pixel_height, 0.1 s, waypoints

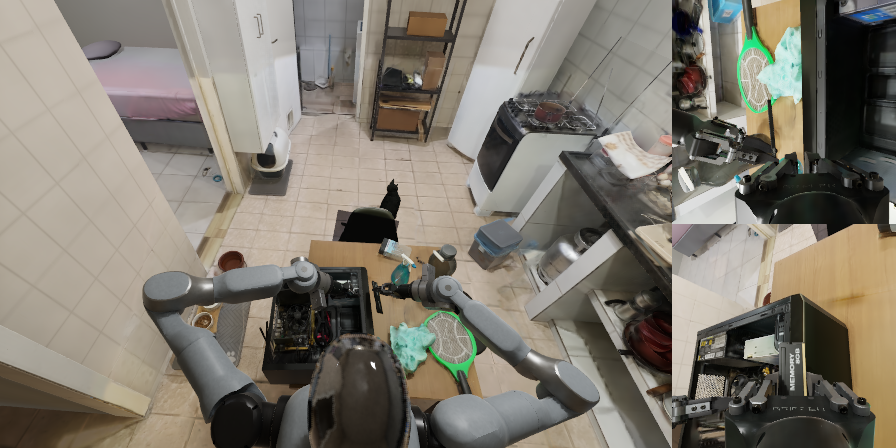R 179 997 560, -61 70 38, 76 65 4, 33. L 100 973 524, 66 73 17, -74 68 -1, 11. Camera 1241, 1 74 67, 100 -2 0

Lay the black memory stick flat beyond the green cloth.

R384289246502498493486 L352299252499500509499
